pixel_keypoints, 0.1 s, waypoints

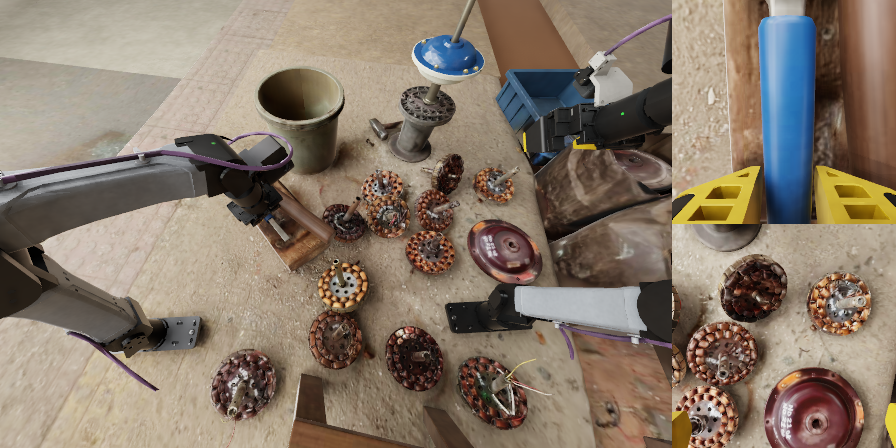R 415 -153 430, -4 0 100, 100 -5 4, 93. L -180 -30 569, -7 21 98, 75 -63 19, 23. Camera 617, 3 -45 -89

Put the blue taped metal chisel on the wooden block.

R805333499 L417465533433485522427491529
